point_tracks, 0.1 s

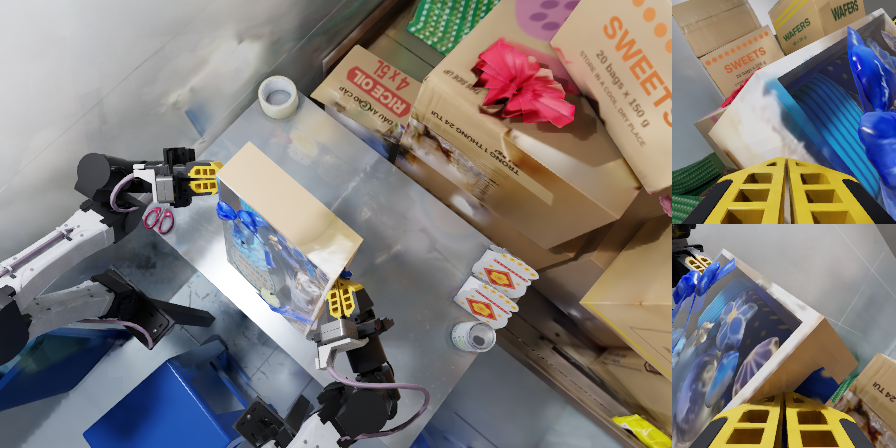R 8 97 682, -34 -93 13, 84 -37 -41, 0. L -191 -78 728, 99 3 -16, 1 98 22, 0. Camera 1011, 0 -26 -97
0: (367.5, 358.5, 0.667)
1: (335.6, 287.1, 0.686)
2: (346.2, 283.2, 0.678)
10: (157.8, 177.0, 0.747)
11: (223.5, 183.7, 0.730)
12: (222.8, 171.9, 0.726)

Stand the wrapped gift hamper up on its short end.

0: (343.9, 376.0, 0.668)
1: (307.6, 306.9, 0.691)
2: (317.4, 302.3, 0.683)
10: (147.6, 202.2, 0.744)
11: (210.9, 221.7, 0.727)
12: (212.0, 210.3, 0.723)
